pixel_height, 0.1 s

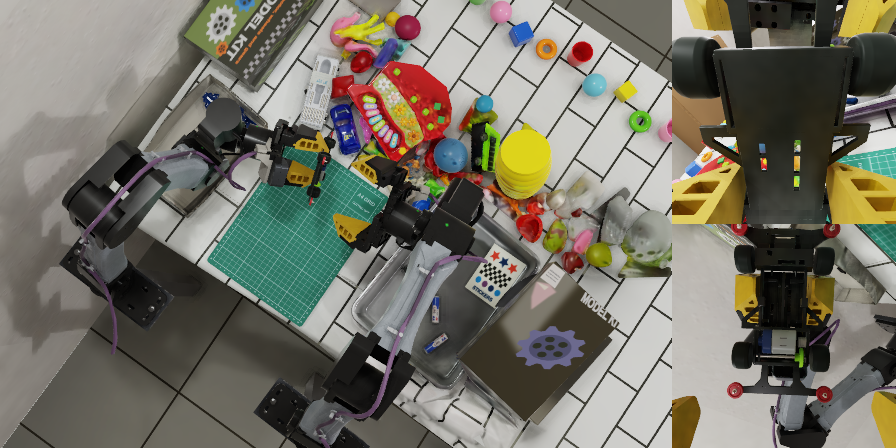R 38 1215 169, -83 28 49, -28 56 -78, 93. L -14 1275 230, 95 5 -30, -28 50 -82, 41. Camera 1422, 1 100 10, 100 -1 0

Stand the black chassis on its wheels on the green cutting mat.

R349194209500500500500 L321166146504503497459
